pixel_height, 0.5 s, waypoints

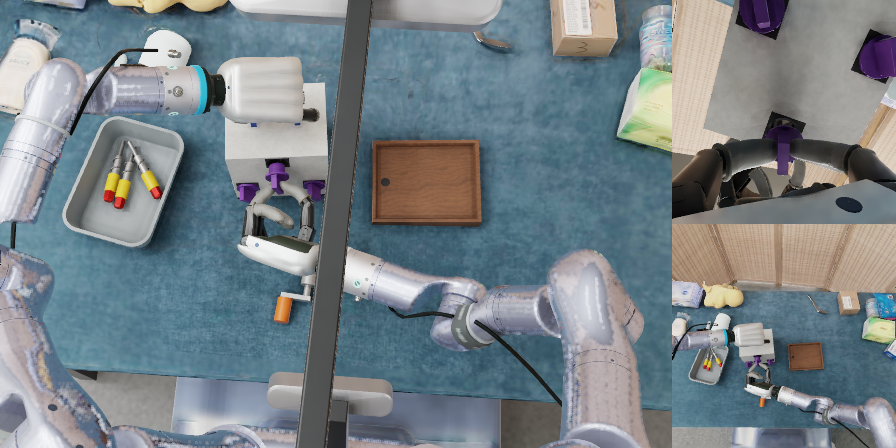R -80 1079 400, -4 2 100, -94 34 -5, 7, tips 4 104 104, -9 115 135, -17 88 82, -34 80 76, -54 84 76. L -84 1030 481, -1 99 16, 100 0 5, 68, tips -8 86 136, 6 144 148, 12 80 78, 30 77 73, 48 81 67. Camera 1221, 0 95 30, 100 0 0

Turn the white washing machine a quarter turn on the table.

R278178141500502499493t500500501i500499500 L274115191500500500454i500500500m500500500
